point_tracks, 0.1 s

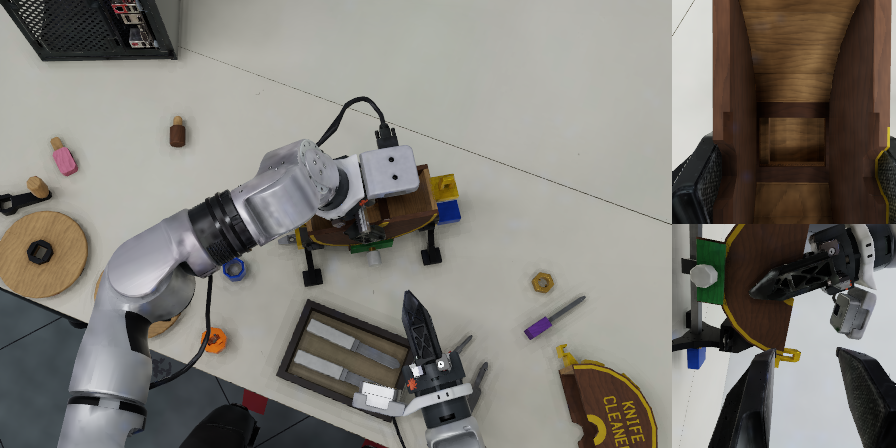R 83 87 822, -27 -93 25, -18 -21 -96, 33. L 43 -19 890, 47 18 86, 18 94 -29, 62. Camera 942, 0 -30 -95
0: (446.7, 413.0, 0.792)
1: (414.2, 306.4, 0.848)
2: (410.5, 301.2, 0.797)
10: (323.2, 185.2, 0.787)
11: (379.5, 240.9, 0.878)
12: (366.3, 175.9, 0.902)

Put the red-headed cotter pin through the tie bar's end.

0: (446.6, 413.1, 0.792)
1: (414.1, 306.5, 0.848)
2: (410.3, 301.2, 0.796)
10: (323.4, 185.5, 0.787)
11: (376.8, 227.0, 0.883)
12: (369.3, 189.7, 0.897)
